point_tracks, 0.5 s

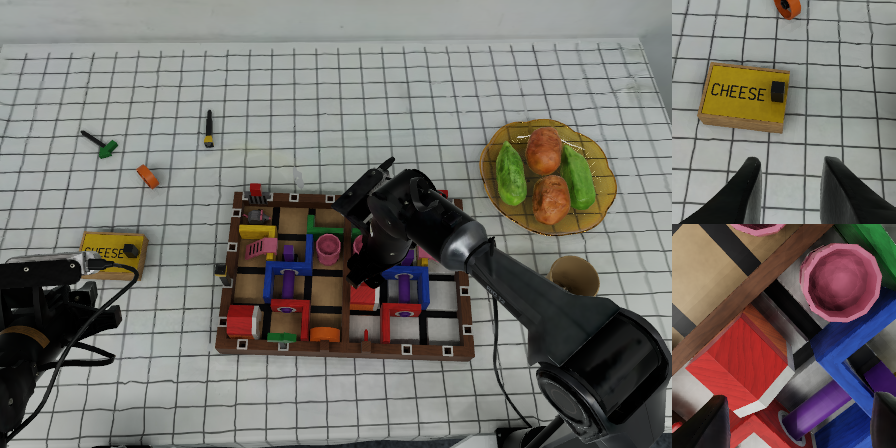R 66 57 789, -4 37 93, 68 -67 29, 58. L -321 86 649, -6 -30 95, 100 -7 4, 24. Camera 866, 2 -42 -91
0: (390.0, 233.8, 0.678)
1: (362.3, 279.7, 0.778)
2: (396.2, 244.3, 0.801)
10: (30.5, 343.6, 0.535)
11: (96.2, 292.0, 0.650)
12: (60.2, 294.6, 0.648)

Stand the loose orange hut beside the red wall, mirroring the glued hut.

0: (369.8, 245.2, 0.671)
1: (361.5, 296.0, 0.770)
2: (365.0, 246.1, 0.797)
10: (30.6, 343.6, 0.535)
11: (96.0, 292.0, 0.650)
12: (60.4, 294.6, 0.648)
